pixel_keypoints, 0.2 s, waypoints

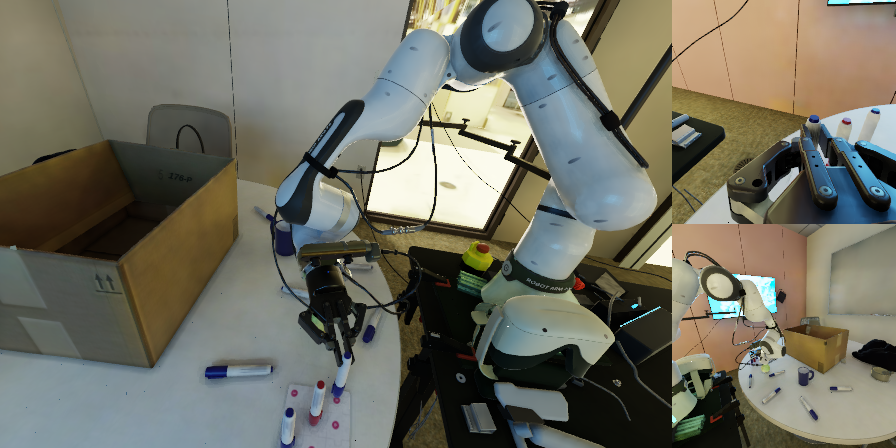R 14 223 455, 25 72 -64, -95 5 -32, 17. Camera 553, 14 -84 -53

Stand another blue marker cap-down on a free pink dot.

R492611507513703504503707516
